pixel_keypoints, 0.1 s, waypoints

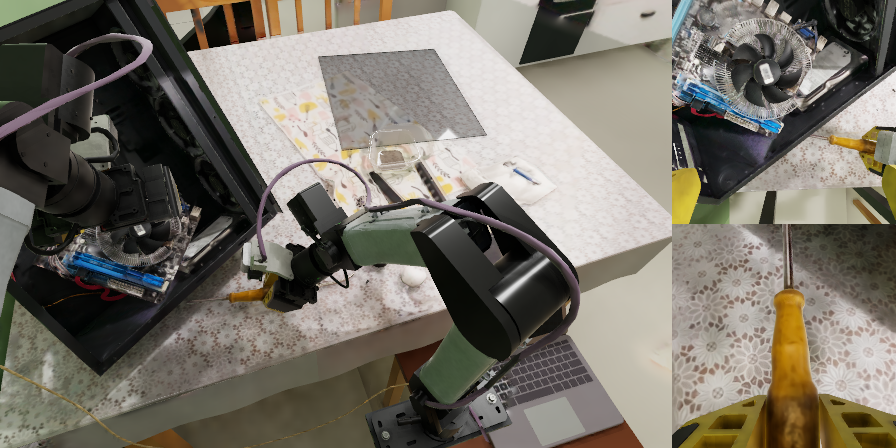R -113 118 742, -70 48 53, -9 -79 60, 24. L -262 -11 526, -12 17 98, 95 -25 16, 94. Camera 719, -1 -62 -78

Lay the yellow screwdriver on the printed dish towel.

R535555500483598522488570518
